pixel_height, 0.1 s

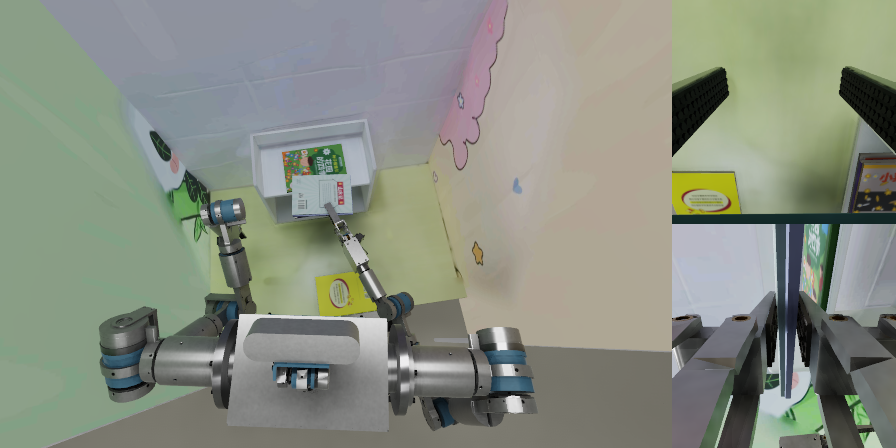R -32 998 386, -46 7 89, -2 100 -9, 12. L -347 1189 304, 0 100 -1, -14 1 99, 81. Camera 1349, -1 95 32, 100 1 0

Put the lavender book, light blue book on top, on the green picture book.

R326191355496496498488 L244249160500500500499
